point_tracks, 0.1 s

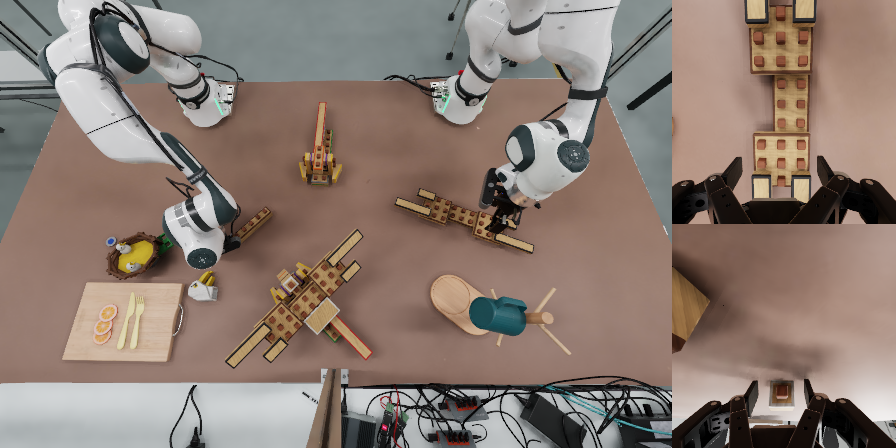R -441 -42 1006, -28 -38 88, -91 39 -12, 60. L 507 -21 900, 3 35 94, 37 -87 32, 89. Camera 939, -2 -34 -94
0: (212.5, 224.8, 0.900)
1: (226.8, 208.3, 1.011)
2: (205.8, 216.7, 1.001)
10: (510.6, 202.1, 0.788)
11: (492.8, 203.5, 0.917)
12: (486.6, 232.3, 0.883)

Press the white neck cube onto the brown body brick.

0: (211.0, 222.4, 0.899)
1: (225.3, 206.6, 1.011)
2: (204.4, 215.1, 1.000)
10: (510.7, 202.1, 0.788)
11: (492.9, 203.5, 0.917)
12: (486.7, 232.3, 0.882)
